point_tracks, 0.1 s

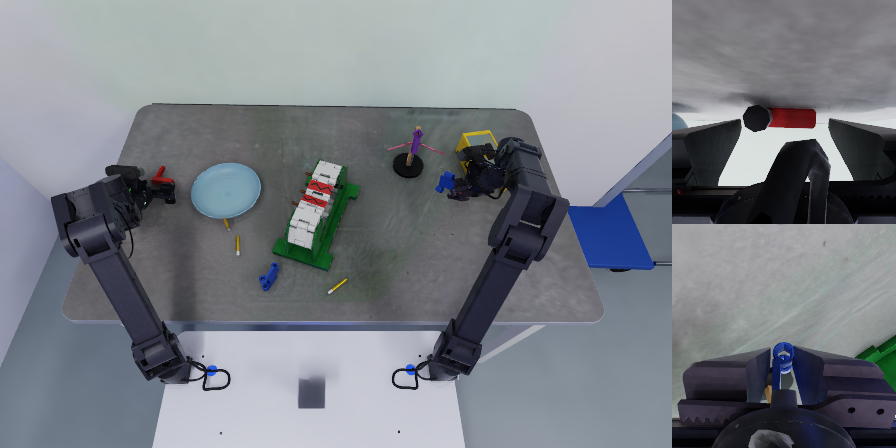R 322 -81 1040, -46 22 86, -83 23 -51, 18. L -527 -120 1120, 11 -49 86, -99 -10 7, 82. Camera 928, 2 -52 -85
0: (487.7, 180.9, 0.937)
1: (457.1, 193.4, 1.049)
2: (447.9, 196.0, 1.030)
10: (136.0, 201.6, 1.016)
11: (142.4, 182.3, 1.123)
12: (175.4, 185.3, 1.116)

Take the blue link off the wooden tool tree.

0: (484.2, 186.0, 0.926)
1: (454.2, 202.9, 1.034)
2: (447.5, 203.2, 1.023)
10: (136.0, 201.7, 1.016)
11: (142.3, 182.3, 1.123)
12: (175.6, 185.4, 1.116)
